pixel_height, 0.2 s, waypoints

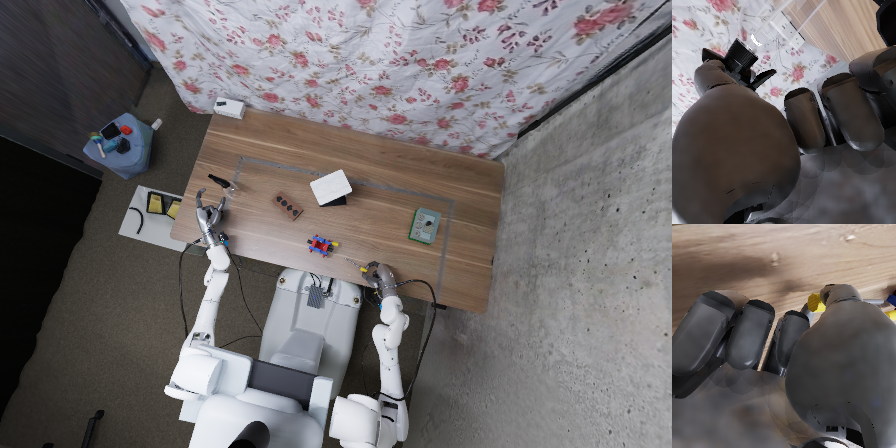R 125 1257 48, -64 76 10, -61 -43 -67, 13, tips -24 -159 231, -23 -179 231, 0 -139 141, 17 -145 132, 34 -150 121. L -512 1173 358, 43 20 88, -90 8 42, 83, tips -53 123 235, -54 223 233, -8 139 139, 10 147 132, 30 150 125. Camera 1305, 0 98 20, 100 0 0

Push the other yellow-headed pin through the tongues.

R359268052490489510487m500500500 L216196132500500500502t500500500i500499500m500500500
